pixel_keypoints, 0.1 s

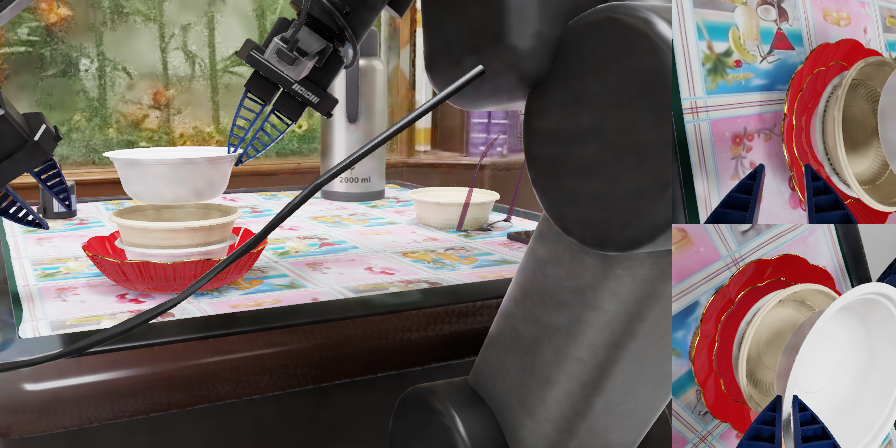R -107 -78 853, -56 82 7, -83 -56 -3, 6. L -294 -11 798, 33 58 74, 81 -58 10, 25. Camera 222, 0 -98 -18

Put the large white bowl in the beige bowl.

R464271501411413500396398500 L144370500239464500198505500
